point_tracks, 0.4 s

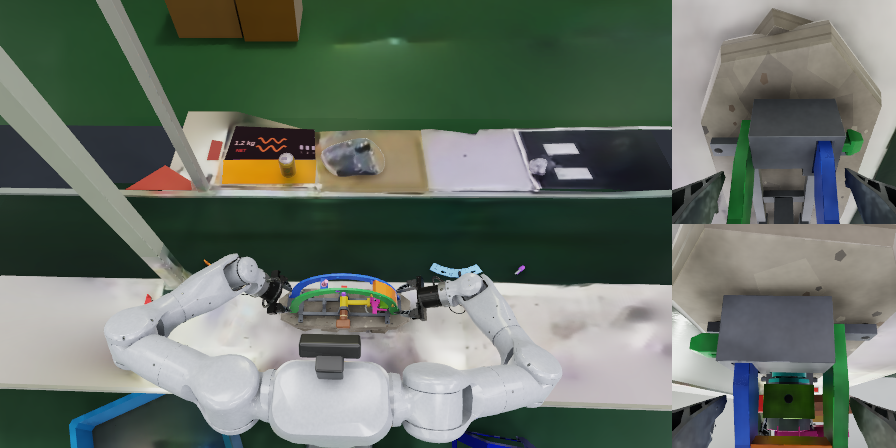R 196 254 1285, -85 26 45, -2 85 -53, 65. L -143 250 1294, 52 47 71, 3 -84 54, 65. Camera 1317, -2 -53 -85
0: (432.0, 295.9, 1.231)
1: (395.7, 290.1, 1.307)
2: (397.1, 315.0, 1.262)
10: (268.6, 287.5, 1.208)
11: (293.3, 288.5, 1.316)
12: (291.0, 313.2, 1.271)

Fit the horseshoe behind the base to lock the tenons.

0: (437.0, 294.9, 1.223)
1: (400.2, 289.0, 1.300)
2: (401.8, 314.3, 1.255)
10: (265.4, 285.3, 1.197)
11: (290.6, 286.3, 1.305)
12: (288.3, 311.3, 1.259)
